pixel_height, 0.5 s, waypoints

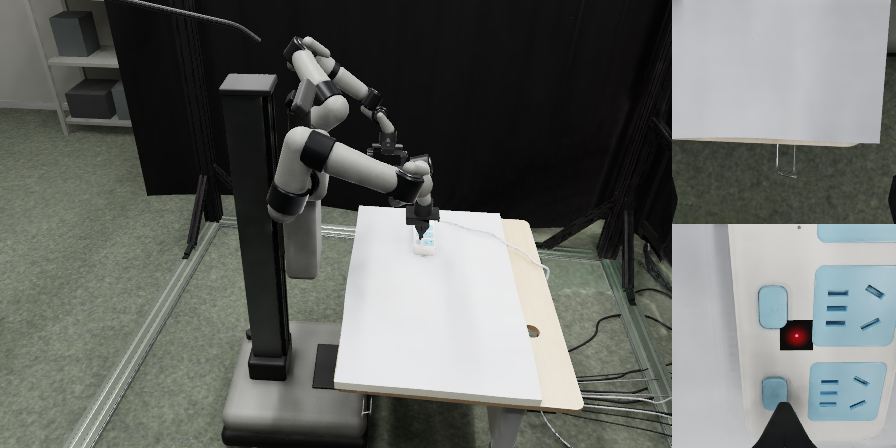R 266 1012 1411, 1 100 1, 99 -1 -11, 0. L 172 916 1656, -3 94 -34, -100 0 7, 88. Base. Camera 1066, 0 56 83, 100 0 0

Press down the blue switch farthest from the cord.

R419237051500500502500 L386171150500500500501
